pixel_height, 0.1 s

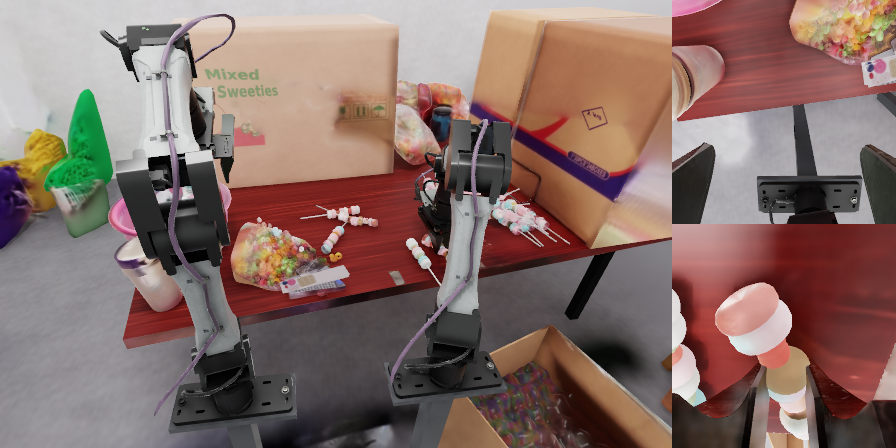R 275 621 774, -6 99 15, 95 1 31, 20. L -252 328 623, -5 89 46, 99 1 10, 87. Camera 637, 0 58 82, 100 0 0

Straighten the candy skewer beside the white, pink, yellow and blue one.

R440245022502517500498 L202175309
